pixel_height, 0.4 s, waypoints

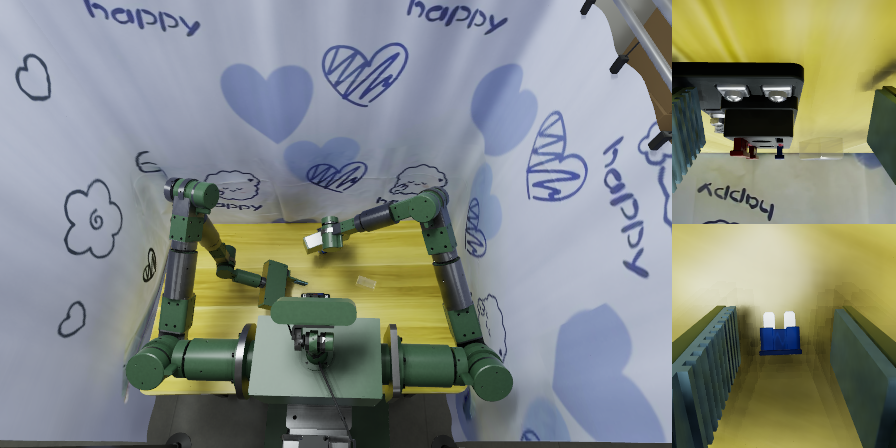R -48 1226 614, -9 98 18, 92 1 39, 38. L -121 1231 441, 80 60 -3, 3 0 100, 66. Camera 1252, 0 86 50, 100 1 0

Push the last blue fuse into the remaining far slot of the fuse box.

R325248036547499520501 L303294022500500500501
